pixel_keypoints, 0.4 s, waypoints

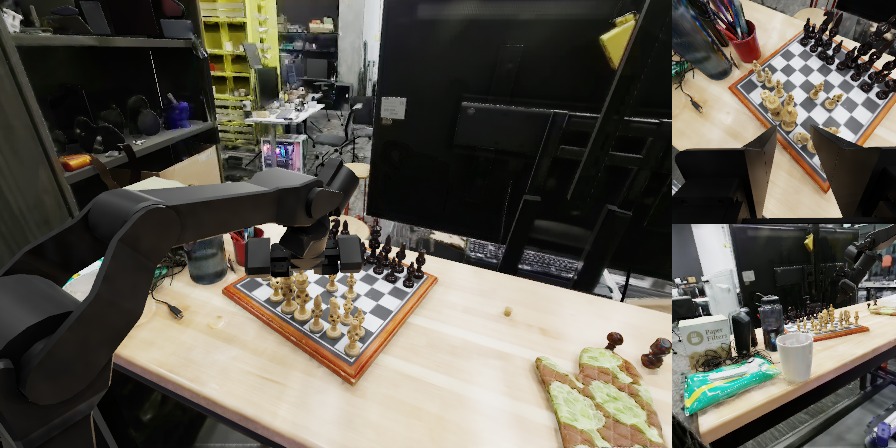R -59 84 591, -12 44 89, 99 -3 15, 38. Camera 524, 4 -88 -48

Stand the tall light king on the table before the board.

R468549585450583570483579570
